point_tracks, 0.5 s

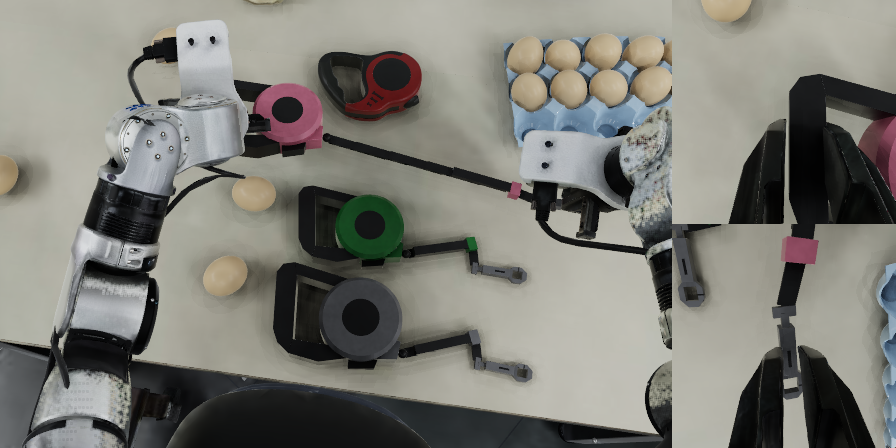R 244 -23 653, -14 19 97, 22 -95 22, 9. L -124 -131 689, -10 -32 94, 99 -9 7, 19. Camera 685, 0 -34 -94
0: (641.4, 170.0, 0.536)
1: (568.6, 214.7, 0.649)
2: (572.6, 188.2, 0.656)
10: (213.2, 122.7, 0.576)
11: (240.4, 103.0, 0.691)
12: (204.9, 105.8, 0.688)

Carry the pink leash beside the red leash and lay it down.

0: (597.2, 141.4, 0.537)
1: (532.5, 184.1, 0.652)
2: (535.9, 166.1, 0.656)
10: (272.7, 126.2, 0.565)
11: (288.5, 102.4, 0.677)
12: (269.9, 102.9, 0.677)
